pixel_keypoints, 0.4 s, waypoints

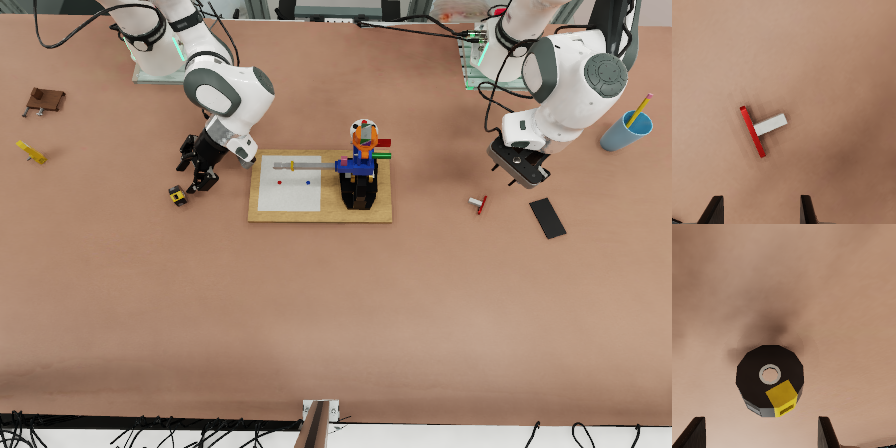R -393 -114 945, -68 56 48, 47 83 -29, 70. L 414 -122 890, -2 32 95, -65 -72 23, 50. Camera 936, 0 -32 -95

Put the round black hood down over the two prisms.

R375391503346415504359459502 L693389500657413499677439501
